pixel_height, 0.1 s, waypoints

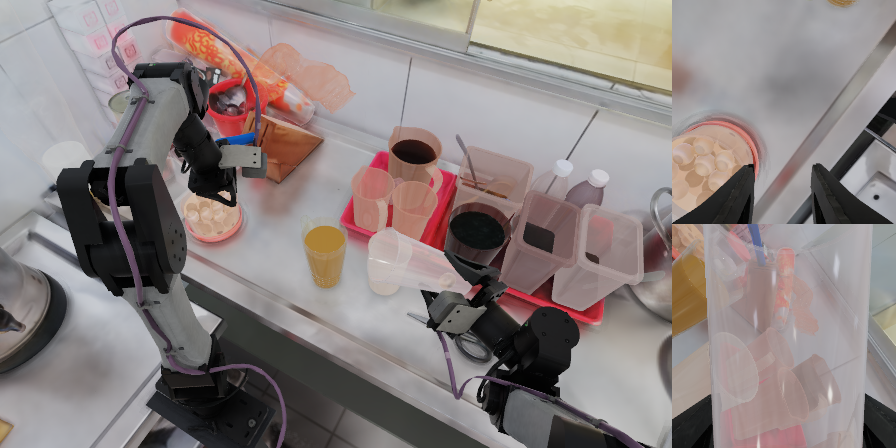R 165 560 331, -59 1 81, 44 -83 33, 68. L -198 563 503, 24 97 2, 11 0 -99, 29. Camera 767, 0 79 61, 100 0 0

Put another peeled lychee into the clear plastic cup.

R438273208500500501498 L218194186499501502501
